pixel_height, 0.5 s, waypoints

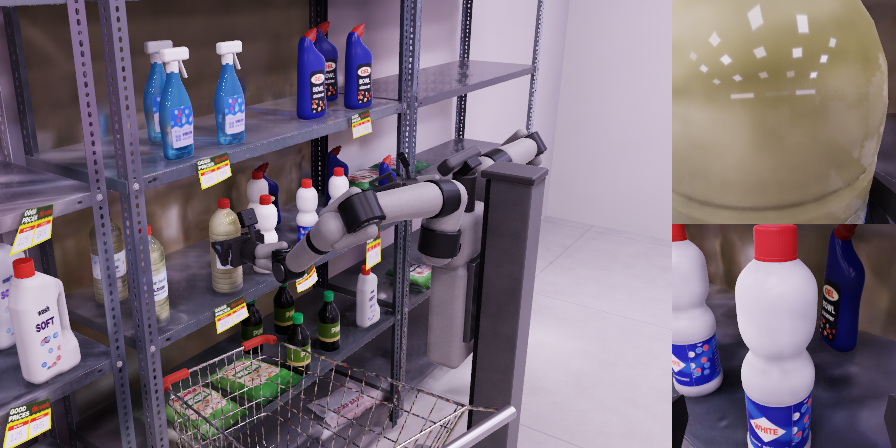R 122 652 2120, -100 1 -9, -9 1 100, 89. L -281 665 1691, -71 -1 71, 71 -1 71, 78. Base. Camera 802, 0 34 94, 100 0 0

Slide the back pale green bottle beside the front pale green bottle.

R375188150500500500501 L227239141500500502512 B500500500
